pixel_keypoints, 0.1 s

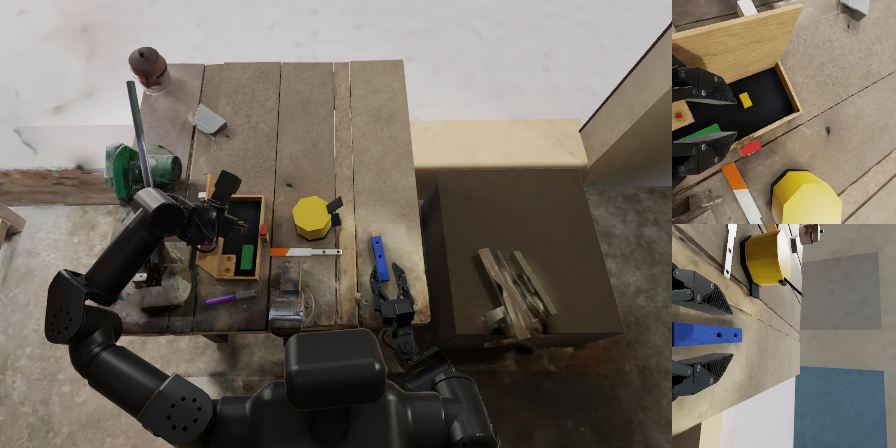R 139 126 1218, -15 -80 58, 99 -14 6, 47. L -277 0 1201, 11 2 99, 90 42 -11, 35. Camera 1265, 0 -41 -91

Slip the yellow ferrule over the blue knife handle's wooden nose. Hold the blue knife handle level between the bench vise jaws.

R558623500538568500559563500 L389497526412506525391497523
